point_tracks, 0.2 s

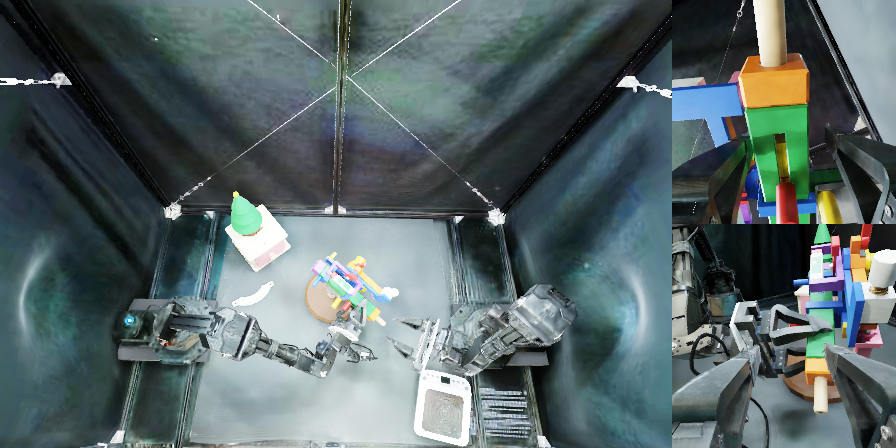R 157 287 1045, -91 -42 8, 40 -78 49, 48. L 70 232 1137, 56 -73 38, -36 20 91, 51. Camera 1256, 2 -44 -90
0: (433.9, 348.5, 1.035)
1: (389.1, 340.6, 1.028)
2: (397.3, 317.9, 1.061)
10: (336.9, 336.2, 1.091)
11: (354.7, 302.2, 1.169)
12: (364.6, 301.9, 1.104)

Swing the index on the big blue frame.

0: (433.8, 348.5, 1.035)
1: (389.0, 340.5, 1.028)
2: (397.2, 317.9, 1.061)
10: (336.6, 337.9, 1.086)
11: (354.9, 303.7, 1.163)
12: (364.7, 303.7, 1.097)
